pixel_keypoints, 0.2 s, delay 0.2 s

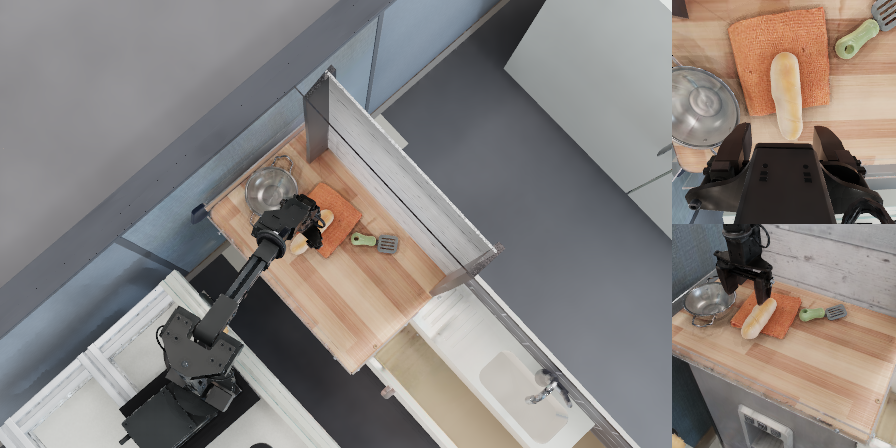R -59 9 1339, 1 18 98, 66 74 -14, 56. Camera 1411, 1 -16 -99

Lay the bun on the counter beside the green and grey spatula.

R472489516459485514489531516
